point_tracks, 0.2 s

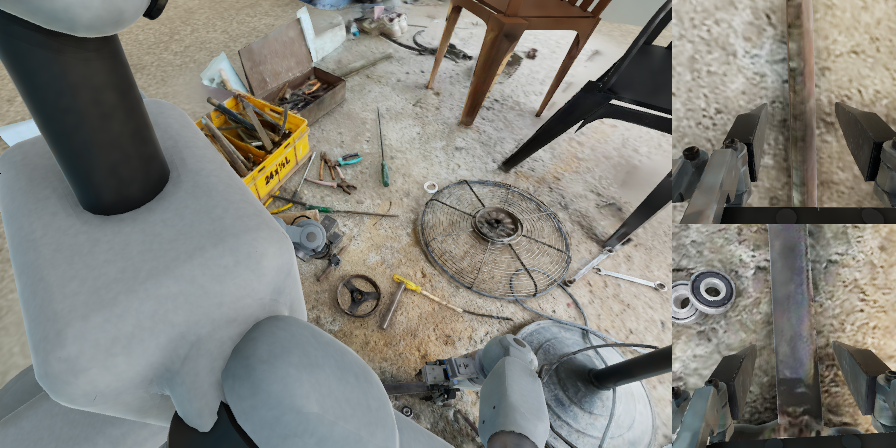R 231 447 885, -43 55 71, -6 -81 58, 56. L -13 131 1116, 20 33 92, 81 47 -35, 47. Camera 996, 0 -59 -81
0: (450.0, 377.6, 0.799)
1: (423.2, 402.4, 0.862)
2: (417.2, 371.8, 0.907)
10: (324.1, 253.1, 1.006)
11: (340.0, 266.7, 1.105)
12: (324.5, 256.8, 1.128)

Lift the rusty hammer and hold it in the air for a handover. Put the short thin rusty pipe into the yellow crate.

0: (449.3, 378.3, 0.800)
1: (422.7, 403.4, 0.863)
2: (416.6, 372.8, 0.908)
10: (324.3, 253.4, 1.008)
11: (340.2, 266.9, 1.107)
12: (324.8, 257.1, 1.130)
